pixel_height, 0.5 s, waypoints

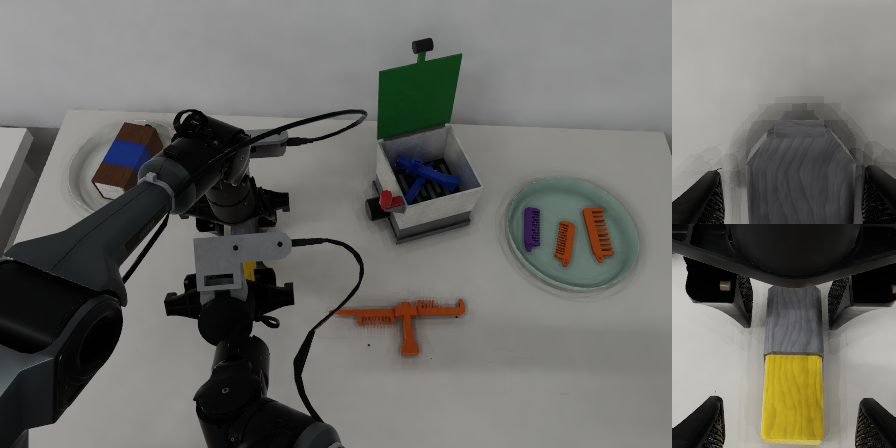R -126 614 288, -8 62 78, 100 1 10, 57. L -135 664 385, -2 99 12, 100 1 9, 59. Camera 688, 0 86 51, 100 0 0

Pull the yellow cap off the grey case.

R246275017504502499501 L245224019500501500501
